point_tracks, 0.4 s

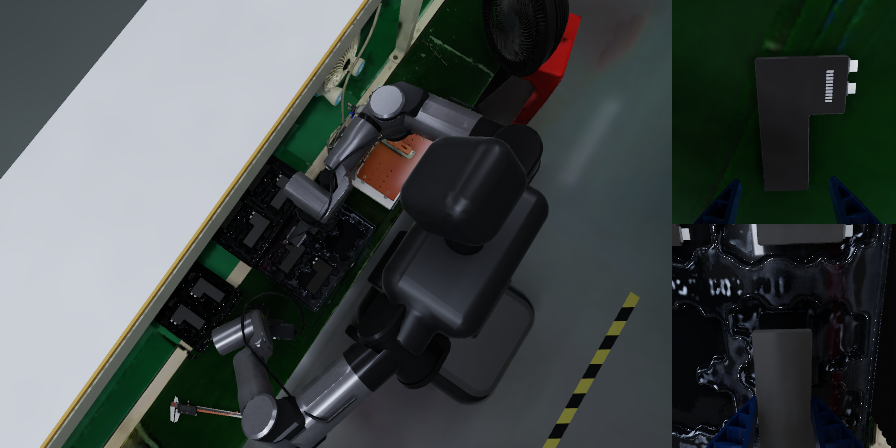R -48 -17 1225, 1 17 99, -80 -59 11, 31. L -232 300 1263, 0 16 99, -13 98 -16, 49. Camera 1341, 0 -17 -99
0: (317.6, 210.0, 1.107)
1: (326.7, 223.4, 1.223)
2: (312.8, 213.2, 1.228)
10: (251.3, 326.6, 1.144)
11: (257.4, 335.2, 1.257)
12: (261.0, 311.8, 1.268)

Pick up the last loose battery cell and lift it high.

0: (317.5, 211.0, 1.128)
1: (324.9, 222.9, 1.244)
2: (314.1, 215.0, 1.248)
10: (251.1, 325.9, 1.166)
11: (257.1, 334.6, 1.279)
12: (260.7, 311.3, 1.290)
